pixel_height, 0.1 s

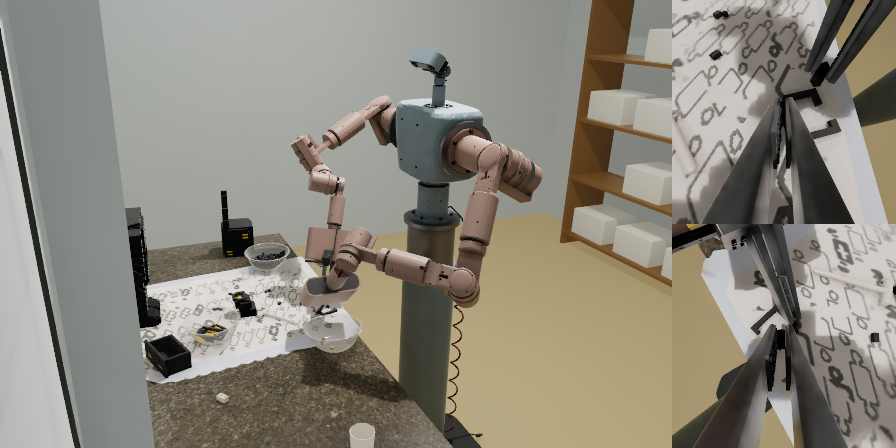R -32 804 1627, -13 83 -55, -98 -3 20, 7. L -51 833 1586, -24 71 66, 94 0 34, 3. Camera 855, 0 34 94, 100 0 0

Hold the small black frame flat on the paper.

R332293051498497498494 L319307020499500499499
